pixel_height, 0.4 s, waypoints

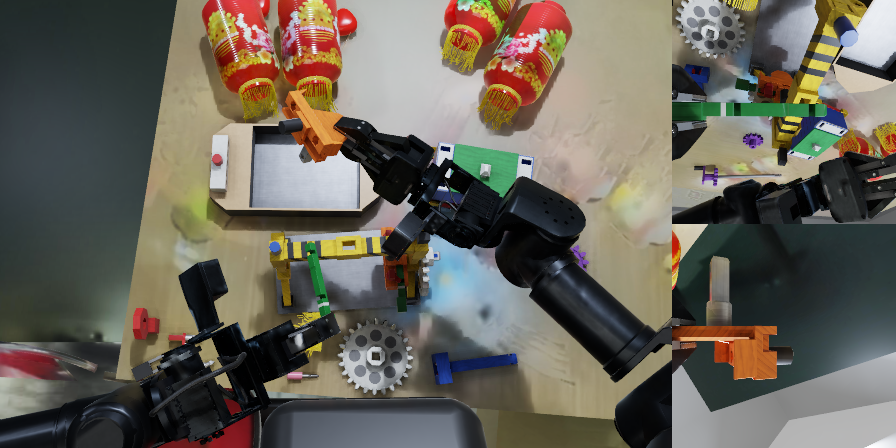R 12 875 347, -83 -9 55, 34 -86 38, 10. L -16 873 76, 64 67 37, 66 -73 19, 15. Camera 1162, 0 97 24, 100 0 0

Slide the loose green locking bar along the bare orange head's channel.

R345131286500500500490 L363246365493469467485
